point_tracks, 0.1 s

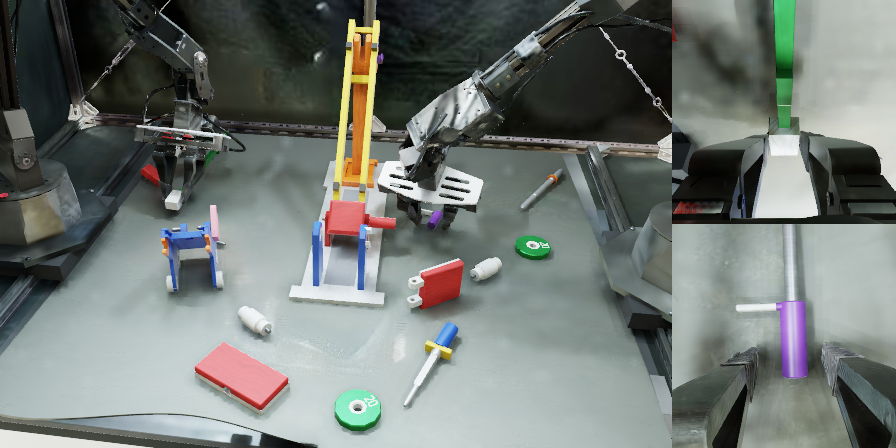R 153 -3 1031, 18 49 85, 92 23 -32, 34. L -263 -45 1056, -11 99 7, 98 12 -17, 21. Camera 587, 0 -83 -56
0: (427.6, 180.9, 0.928)
1: (415.6, 218.1, 1.040)
2: (448.3, 226.0, 1.022)
10: (182.0, 122.9, 1.047)
11: (187.2, 197.9, 1.053)
12: (163.5, 195.0, 1.060)

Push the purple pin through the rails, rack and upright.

0: (427.6, 180.9, 0.928)
1: (417.1, 218.5, 1.039)
2: (446.7, 225.7, 1.023)
10: (182.1, 122.9, 1.048)
11: (181.1, 197.2, 1.055)
12: (169.6, 195.8, 1.058)
